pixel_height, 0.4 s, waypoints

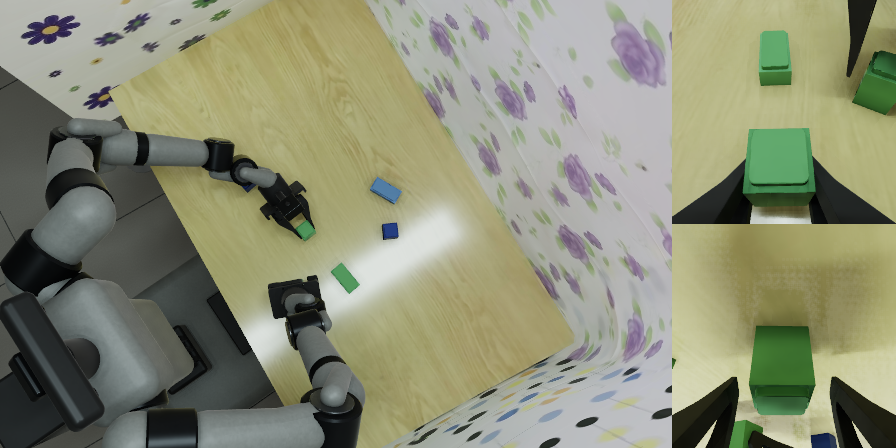R -95 1475 47, -8 93 37, -98 -1 -19, 56. L -74 1473 167, 54 47 -70, -79 0 -61, 31. Camera 1512, 0 99 12, 100 0 0

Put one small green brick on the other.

R296286030500501500501 L305229039500500500488
